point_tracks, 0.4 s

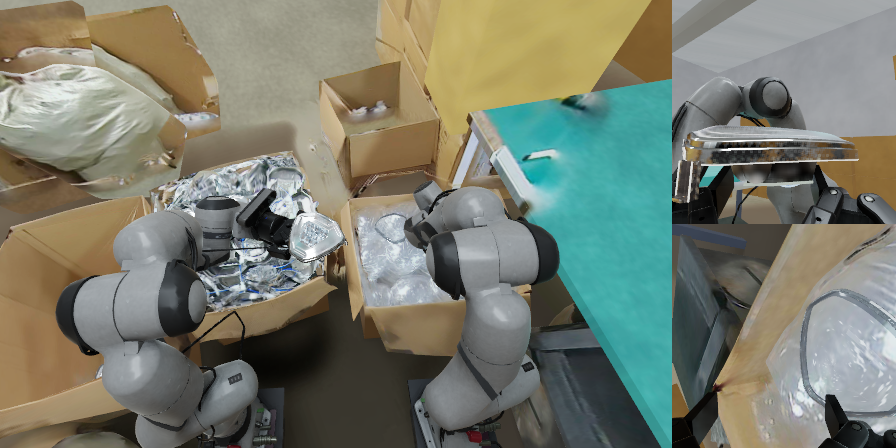R 461 150 1193, 57 75 33, -48 -2 87, 87. L -52 42 851, 78 22 -58, -54 72 -45, 67. Camera 1551, -3 -54 -84
0: (457.6, 242.4, 1.153)
1: (487.7, 271.0, 1.146)
2: (461.2, 266.8, 1.240)
10: (279.2, 230.0, 0.921)
11: (303.4, 255.6, 0.831)
12: (324.1, 228.5, 0.870)

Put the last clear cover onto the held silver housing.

0: (460.6, 237.3, 1.160)
1: (479.0, 274.0, 1.155)
2: (458.6, 261.6, 1.254)
10: (279.3, 230.0, 0.921)
11: (308.3, 249.1, 0.840)
12: (319.6, 234.4, 0.861)
